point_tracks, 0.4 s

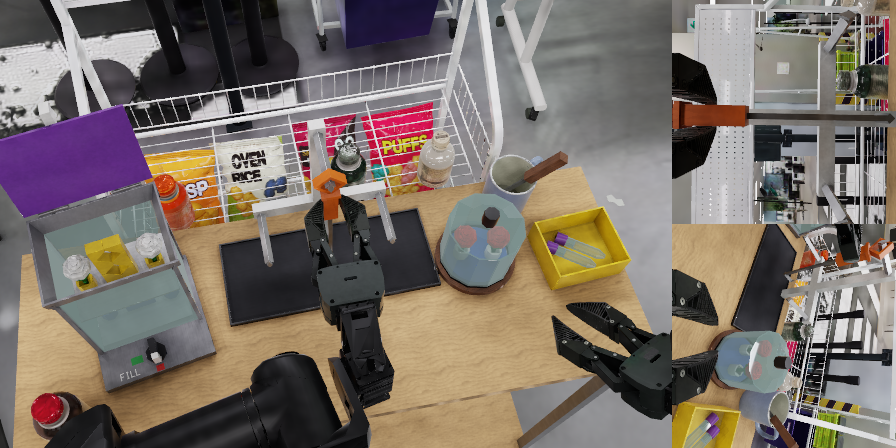R 302 122 878, -50 -39 77, 82 -50 28, 26. L -8 -29 898, -18 -82 55, -98 17 -8, 20. Camera 1088, 0 -48 -88
0: (643.7, 366.7, 0.786)
1: (552.6, 325.9, 0.872)
2: (577.8, 306.9, 0.885)
10: (347.5, 279.3, 0.833)
11: (315.8, 204.9, 0.896)
12: (344.7, 200.1, 0.900)

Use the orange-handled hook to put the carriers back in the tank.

0: (643.5, 366.8, 0.786)
1: (552.6, 326.0, 0.872)
2: (577.6, 307.2, 0.885)
10: (346.0, 274.7, 0.839)
11: (319.9, 200.2, 0.903)
12: (337.5, 197.2, 0.905)
